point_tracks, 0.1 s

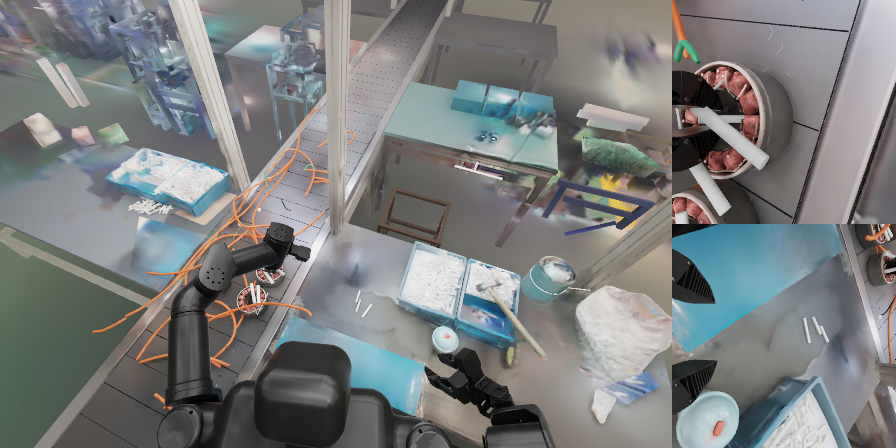R 291 416 939, -42 -1 91, 81 -46 37, 51. L -269 174 1260, -34 56 76, -10 78 -62, 14. Camera 1149, 0 -62 -78
0: (466.5, 383.5, 0.829)
1: (425.9, 372.4, 0.925)
2: (442.7, 357.3, 0.952)
10: (274.1, 253.0, 1.169)
11: (267.2, 271.5, 1.250)
12: (269.2, 264.1, 1.271)

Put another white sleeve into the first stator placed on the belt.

0: (466.5, 383.6, 0.829)
1: (425.8, 372.4, 0.925)
2: (442.8, 357.2, 0.952)
10: (274.1, 249.9, 1.151)
11: (267.3, 269.0, 1.231)
12: (269.3, 261.5, 1.252)
